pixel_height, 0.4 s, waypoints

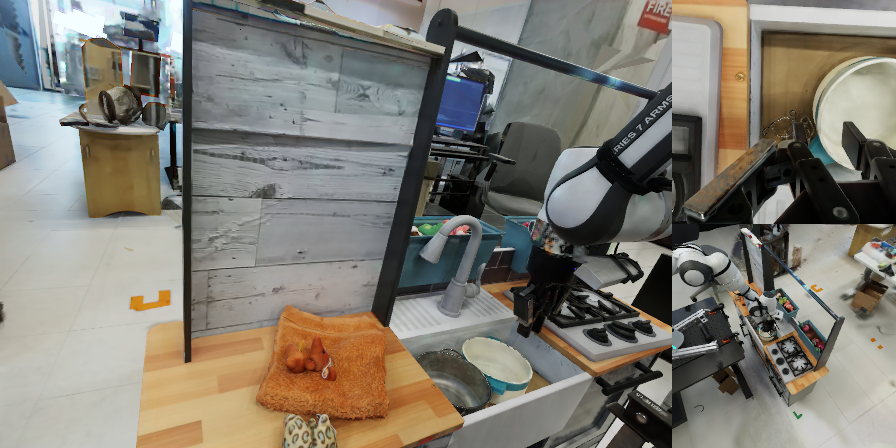R 442 359 516, 7 100 -6, -89 3 -46, 35. Camera 497, 6 37 93, 99 -16 0

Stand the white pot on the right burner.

R514357063500500501501
